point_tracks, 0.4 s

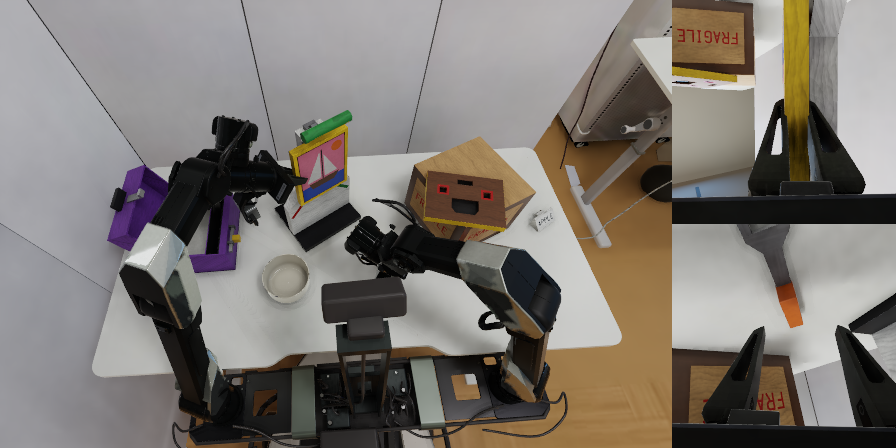R 111 80 844, 0 6 100, -90 -44 3, 56. L -76 -98 743, 66 -8 75, -58 -69 43, 16. Camera 829, -2 -52 -86
0: (390.3, 259.6, 0.724)
1: (397.0, 264.8, 0.843)
2: (368.3, 250.8, 0.845)
10: (252.0, 176.0, 0.653)
11: (295.2, 171.8, 0.751)
12: (304.3, 182.7, 0.736)

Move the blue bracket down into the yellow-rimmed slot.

0: (397.8, 262.2, 0.701)
1: (396.1, 265.3, 0.824)
2: (371.4, 244.9, 0.817)
10: (252.1, 176.3, 0.654)
11: (297.2, 174.3, 0.748)
12: (302.3, 180.3, 0.739)
